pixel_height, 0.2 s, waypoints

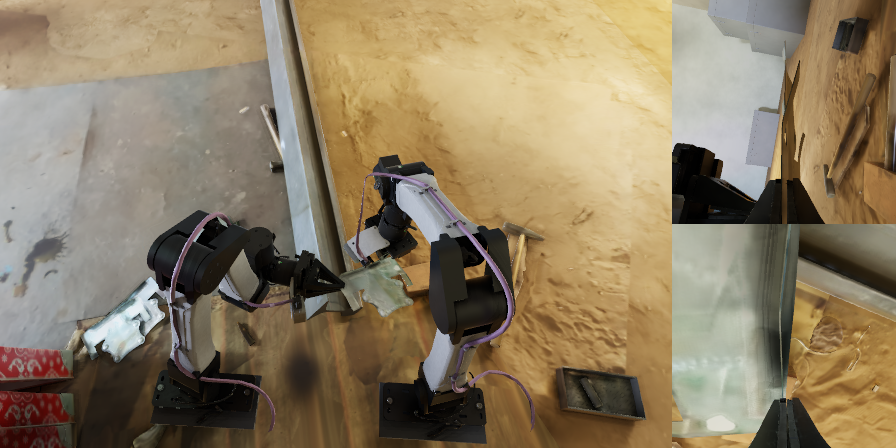R 102 799 416, -12 99 -9, -54 1 84, 0. L 4 789 340, 97 3 -25, -8 98 -19, 2. Camera 1023, 0 85 53, 100 0 0

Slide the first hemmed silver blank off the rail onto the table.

R385255229497500498514 L338285235502500499498
